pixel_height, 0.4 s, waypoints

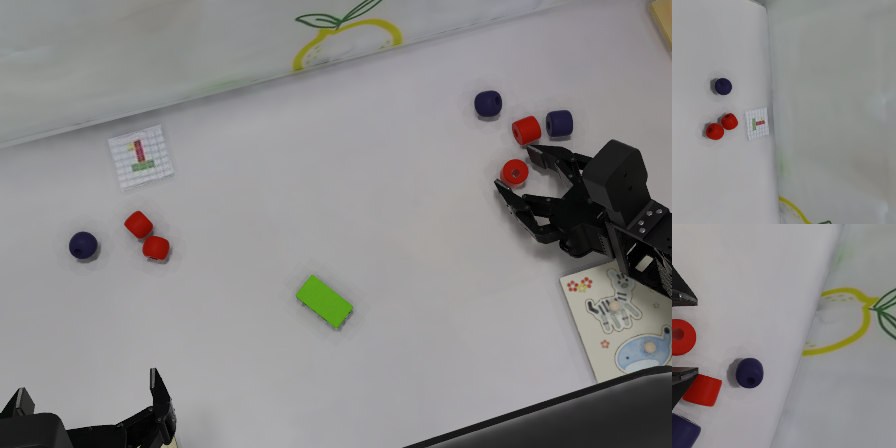R 205 900 233, -59 57 57, 70 0 72, 47. L -215 755 12, -11 60 79, 99 0 14, 107. Camera 928, 0 98 19, 100 0 0

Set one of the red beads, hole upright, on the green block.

R517173021500500500499
